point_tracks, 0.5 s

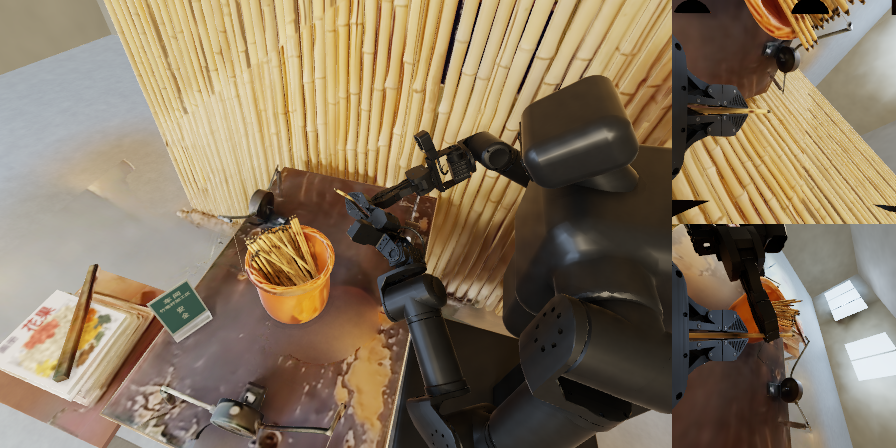R 104 -53 929, -88 47 11, -12 -42 90, 8. L 45 -69 911, -44 -53 72, 52 -81 -27, 8. Camera 840, 0 -69 -72
0: (411.5, 184.7, 0.916)
1: (374.1, 207.1, 0.916)
2: (372.0, 203.4, 0.941)
10: (375.3, 222.0, 0.824)
11: (355.0, 194.8, 0.907)
12: (349.5, 203.3, 0.915)

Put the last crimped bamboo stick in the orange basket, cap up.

0: (414.3, 183.2, 0.914)
1: (377.8, 207.2, 0.905)
2: (373.8, 200.8, 0.949)
10: (375.8, 222.2, 0.825)
11: (354.6, 196.3, 0.909)
12: (350.7, 202.3, 0.914)
